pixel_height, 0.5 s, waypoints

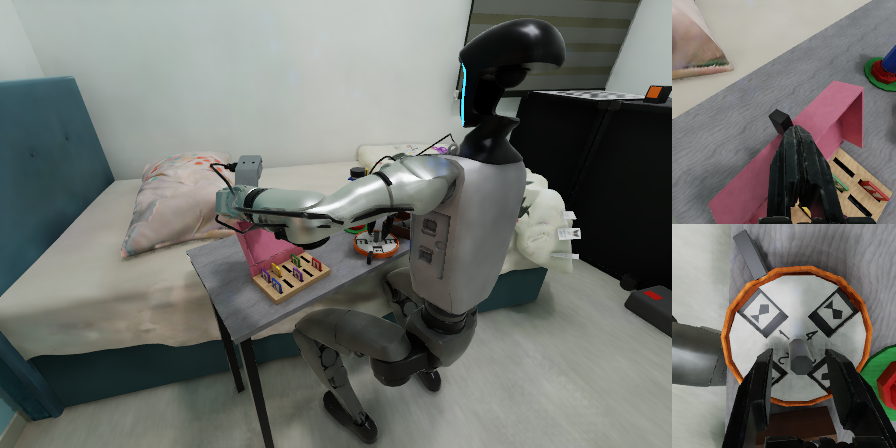R 115 430 705, -19 96 -18, -71 -1 70, 41. L -177 310 631, 6 50 87, 100 -1 -6, 0. Camera 563, 0 49 87, 100 0 0

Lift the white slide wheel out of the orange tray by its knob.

R374233131501503503499 L261206256501499501500
